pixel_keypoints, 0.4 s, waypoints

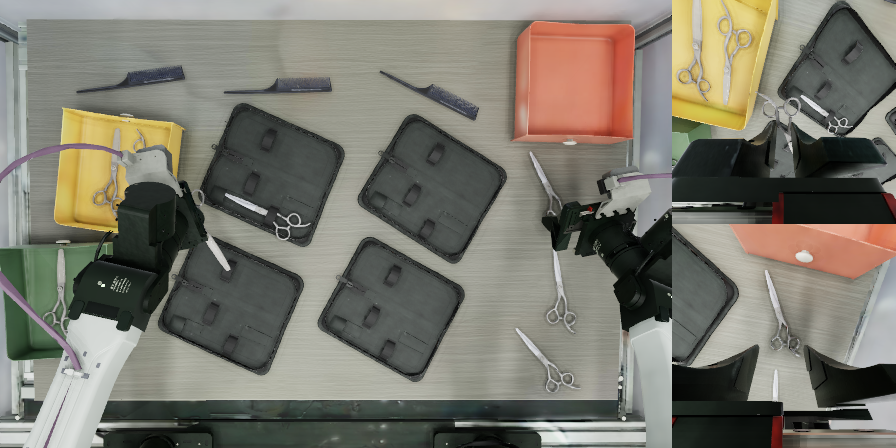R 416 -14 798, -14 -64 76, 98 -19 2, 69. L -240 -15 745, -4 -51 86, 98 -20 -6, 22. Camera 844, 2 3 -100

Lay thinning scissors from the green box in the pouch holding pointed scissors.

R774559500710495500756482500 L423460521419393499410404501
